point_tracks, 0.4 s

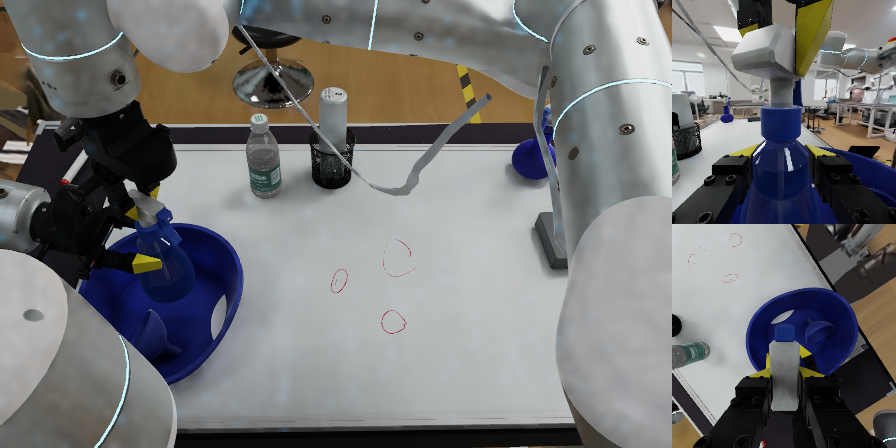R -266 -21 773, 0 65 76, -54 64 -54, 26. L -263 30 836, 98 21 3, -15 76 -64, 53. Camera 813, 2 -64 -76
0: (117.9, 142.9, 0.681)
1: (155.3, 198.5, 0.785)
2: (131.0, 219.2, 0.760)
10: (80.9, 227.4, 0.833)
11: (151.5, 263.7, 0.813)
12: (168.4, 225.7, 0.859)

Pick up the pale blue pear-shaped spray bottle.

0: (117.9, 144.9, 0.683)
1: (150.6, 210.5, 0.775)
2: (135.8, 212.2, 0.772)
10: (75.9, 239.6, 0.817)
11: (159.1, 252.6, 0.824)
12: (162.3, 235.8, 0.845)
